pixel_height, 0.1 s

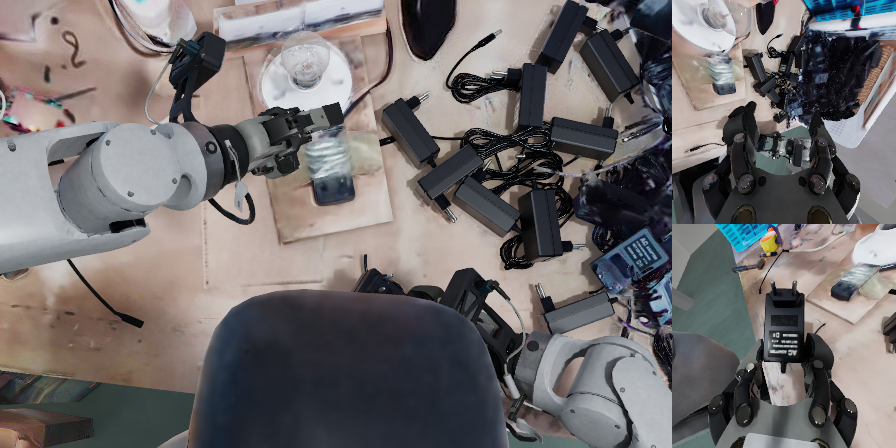R 74 1160 87, -87 37 33, 47 37 80, 53. L -25 1019 275, 68 64 37, 61 -77 21, 68. Camera 1280, 0 99 17, 100 0 0

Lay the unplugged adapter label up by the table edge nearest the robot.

R410340108512492490459 L327126273500502510501
